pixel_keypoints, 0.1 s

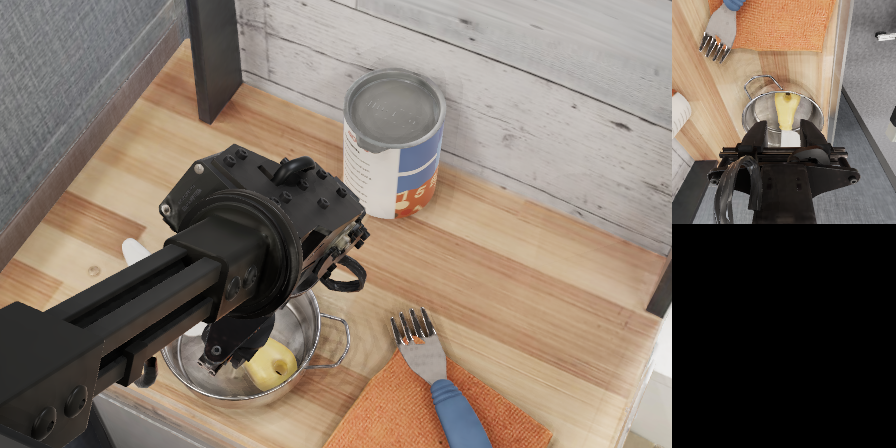R -47 53 609, -22 38 90, -56 71 -43, 33. Camera 600, 0 -54 -84

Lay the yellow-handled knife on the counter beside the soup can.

R454530516445590514386701510
